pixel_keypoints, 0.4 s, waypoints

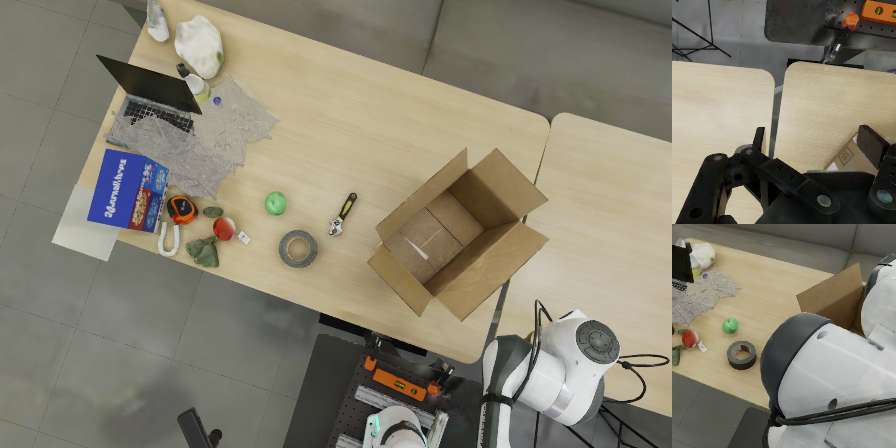R 448 301 975, 8 33 94, -97 -17 15, 89. Camera 1403, 0 -10 -99

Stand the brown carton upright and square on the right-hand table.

R693678504699680507653680503
